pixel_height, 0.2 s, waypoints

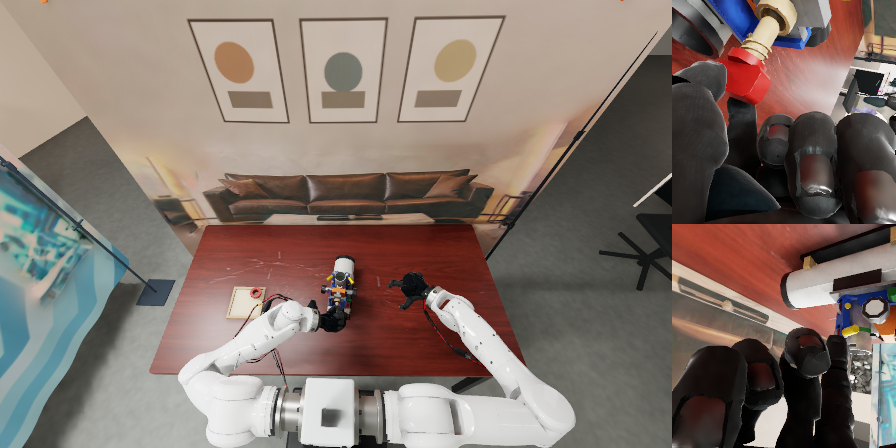R 233 1034 476, -40 91 -12, 31 1 -95, 73, tips -77 -109 163, -51 -199 171, -30 -151 102, -14 -149 95, -2 -130 70. L -18 1104 426, 5 87 49, 100 -3 -5, 9, tips -16 145 196, -5 153 183, -1 133 118, 2 131 100, 14 126 83. Camera 1282, -1 77 63, 100 2 0

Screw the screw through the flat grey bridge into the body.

R400296248500500500502t501500500i501501500l500500500 L336315178500500500492t500500500i500500500r500500500l500500500
